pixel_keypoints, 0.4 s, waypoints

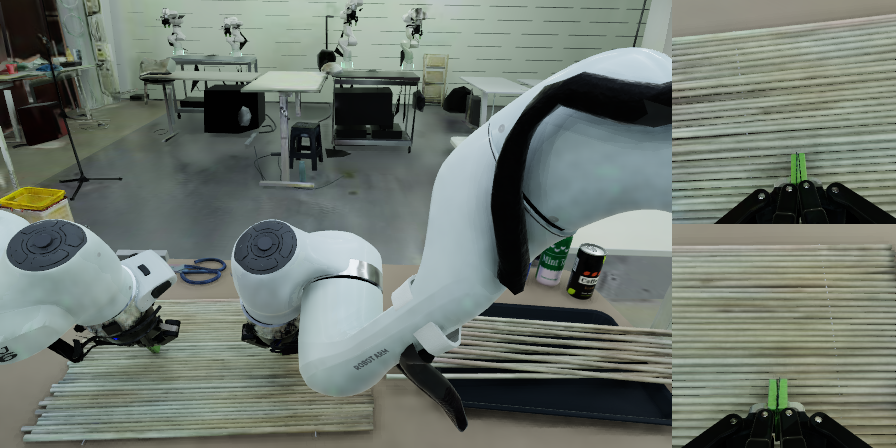R -90 215 737, -4 55 83, 100 -1 5, 0. L -319 211 731, -4 55 83, 100 0 5, 0. Camera 554, 2 -89 -45

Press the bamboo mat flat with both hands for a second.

R445651506444687506455687506 L295648506326684506315685506
